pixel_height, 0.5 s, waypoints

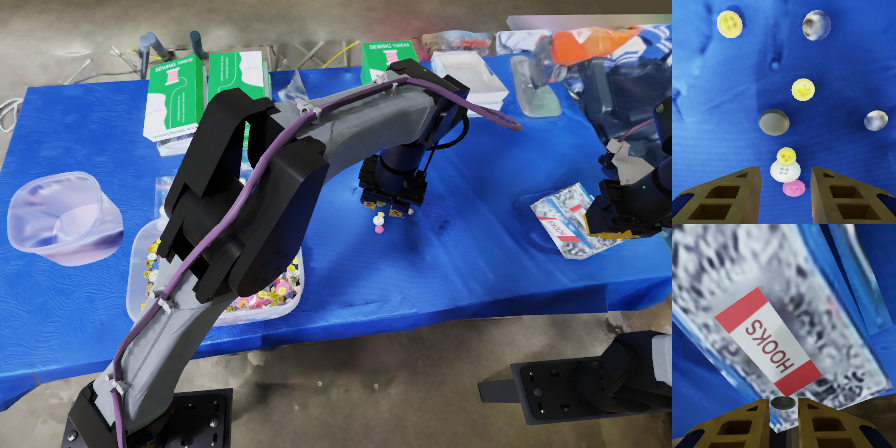R 441 486 241, -1 100 -1, 99 1 -13, 10. L 104 522 298, 0 100 -1, 95 0 -33, 22. Camera 552, 4 89 45, 100 -4 0

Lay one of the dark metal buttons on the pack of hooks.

R600230067500500500515 L384205028500500500500
